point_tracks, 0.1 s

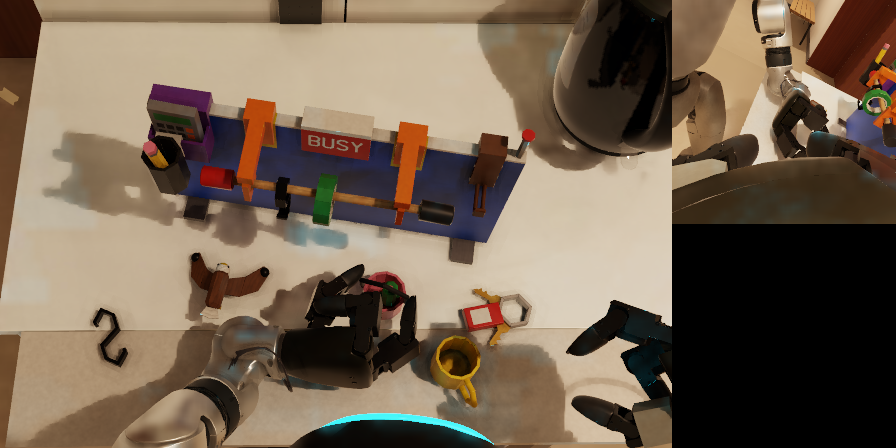R 200 124 697, -95 10 29, -12 -99 -5, 34, tips -30 62 127, -28 105 123, -56 44 54. L 49 68 864, 50 -74 44, 86 48 -16, 51, tips 8 55 132, 6 115 136, 43 41 59. Camera 871, 2 -40 -92
0: (738.1, 367.4, 0.662)
1: (582.5, 407.0, 0.698)
2: (575.7, 342.4, 0.695)
3: (-0.030, 0.062, 0.127)
4: (-0.028, 0.105, 0.123)
5: (-0.056, 0.044, 0.054)
10: (324.2, 388.7, 0.811)
11: (414.5, 308.5, 0.858)
12: (354.2, 274.0, 0.869)
13: (0.008, 0.055, 0.132)
14: (0.006, 0.115, 0.136)
15: (0.043, 0.041, 0.059)

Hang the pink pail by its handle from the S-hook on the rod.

0: (738.0, 367.3, 0.662)
1: (582.2, 405.0, 0.698)
2: (575.8, 344.3, 0.695)
10: (314.7, 383.4, 0.785)
11: (401.7, 296.7, 0.835)
12: (346.7, 267.5, 0.845)
13: (0.008, 0.055, 0.133)
